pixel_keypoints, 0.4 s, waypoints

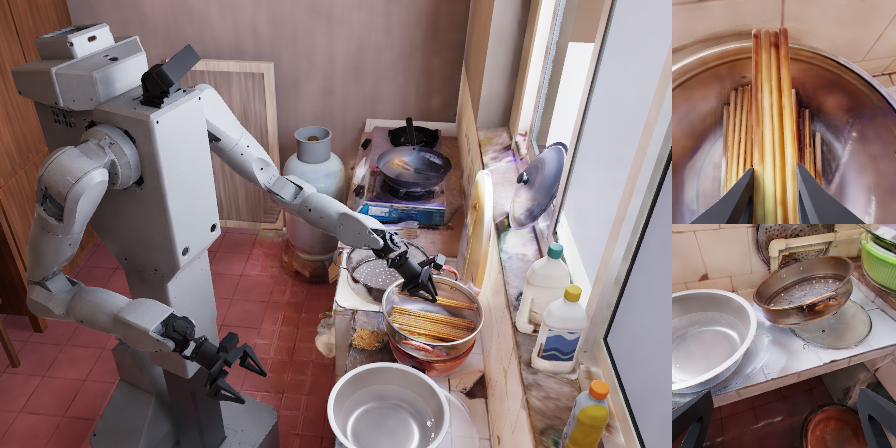R -193 372 1357, 84 53 -14, -44 49 -75, 89. L 276 206 1676, 66 71 24, -29 54 -79, 25. Base. Head 18 54. Camera 1358, 0 -83 -56

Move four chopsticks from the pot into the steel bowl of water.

R374697500429717500403767500 L570562499596612500599598496 B500500500
